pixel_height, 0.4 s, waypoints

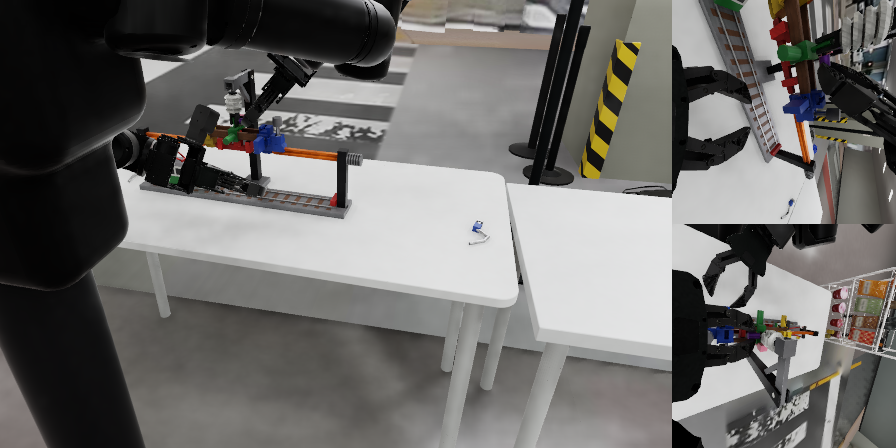R -205 349 1089, -62 71 33, 28 -19 94, 14. L -185 483 1003, 58 50 64, 74 0 -67, 44. Camera 559, 0 50 86, 100 -1 0

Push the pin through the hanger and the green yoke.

R246119210500500500486 L256187076500500500499
